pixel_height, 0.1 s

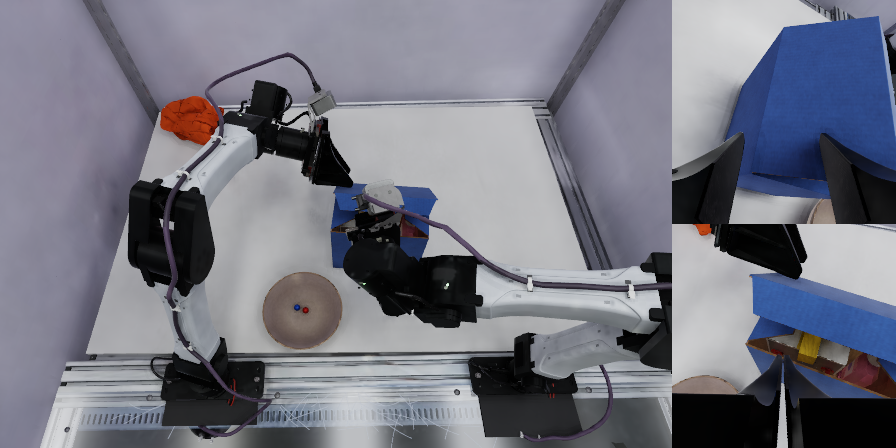R 32 612 349, -26 28 92, 96 -1 27, 0. L 7 642 491, 96 26 -7, 7 -51 -86, 62. Camera 855, -2 86 50, 100 2 0

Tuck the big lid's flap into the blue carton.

R361227244500500500500 L347179205482502497503
